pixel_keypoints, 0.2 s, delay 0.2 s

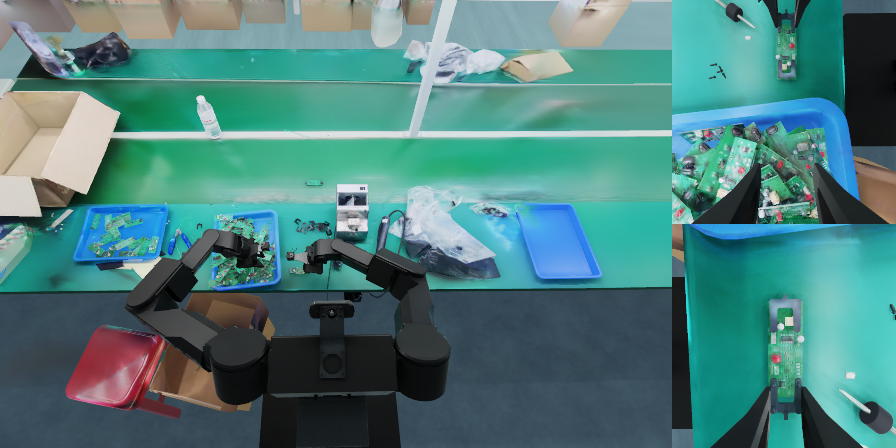R -110 171 1340, -36 46 81, -1 -87 49, 20. L -274 136 1273, 48 42 77, 2 87 -49, 36. Camera 1281, 2 -50 -87

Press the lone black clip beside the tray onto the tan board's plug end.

R481548502472572504472562500 L403537500425568498427543502
